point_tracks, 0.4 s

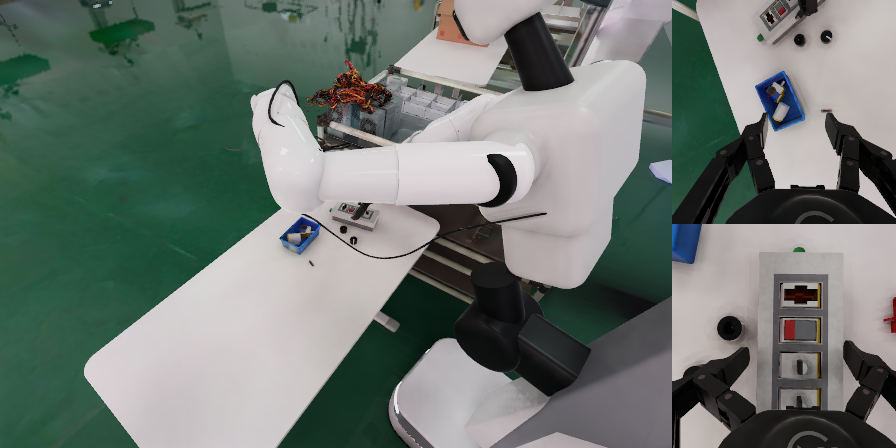R 80 -46 1379, -45 48 75, 39 -65 65, 92. L -74 -80 1047, 11 34 93, 50 79 -35, 60. Camera 997, 0 -70 -71
0: (371.0, 196.7, 1.288)
1: (350.7, 221.6, 1.342)
2: (360.4, 204.3, 1.415)
10: (304.5, 180.3, 0.935)
11: (318.3, 208.1, 1.033)
12: (306.1, 188.5, 1.061)

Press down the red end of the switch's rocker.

0: (369.2, 185.0, 1.251)
1: (349.6, 211.5, 1.307)
2: (358.9, 194.6, 1.377)
10: (304.6, 180.3, 0.935)
11: (318.4, 208.2, 1.033)
12: (306.1, 188.6, 1.061)
